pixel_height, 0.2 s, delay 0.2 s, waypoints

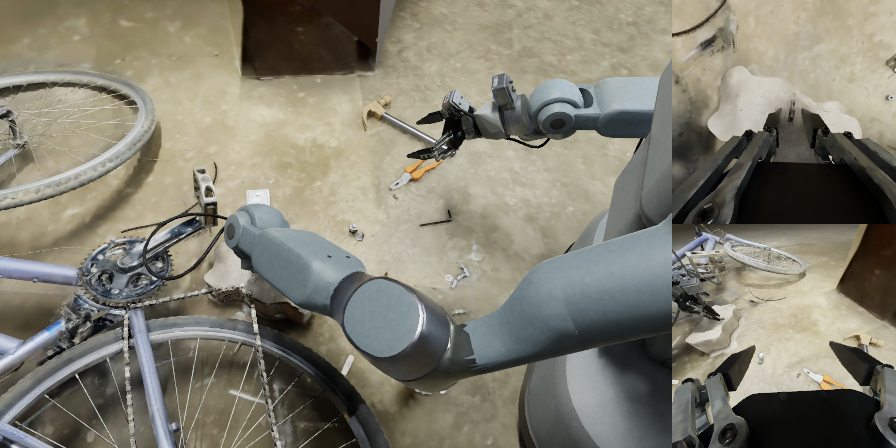R 163 805 771, -80 55 24, 29 0 96, 101. L -155 950 558, -10 92 37, 99 6 11, 27. Camera 1052, 0 83 56, 100 0 0

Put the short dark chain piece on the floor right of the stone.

L266261098499500500473
